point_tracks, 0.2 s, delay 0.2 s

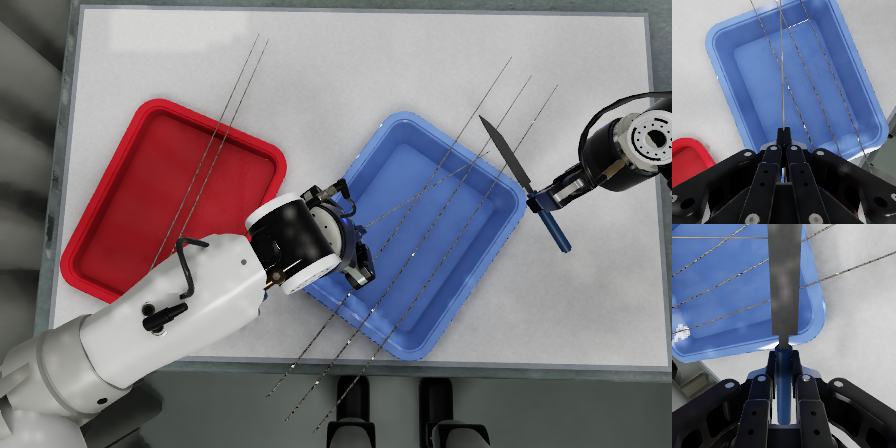R 282 -32 739, -34 34 88, 75 -46 47, 15. L 25 12 677, 33 -4 94, 53 83 -15, 3. Camera 837, -1 -15 -99
0: (609.4, 162.4, 0.634)
1: (533.1, 206.5, 0.730)
2: (547.9, 195.3, 0.747)
10: (321.9, 239.5, 0.563)
11: (360.5, 240.9, 0.675)
12: (350.7, 225.8, 0.678)

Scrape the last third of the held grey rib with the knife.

0: (639.2, 146.4, 0.578)
1: (555.4, 192.6, 0.678)
2: (564.2, 185.9, 0.688)
10: (294.9, 237.6, 0.570)
11: (340.8, 232.4, 0.679)
12: (331.7, 219.7, 0.682)
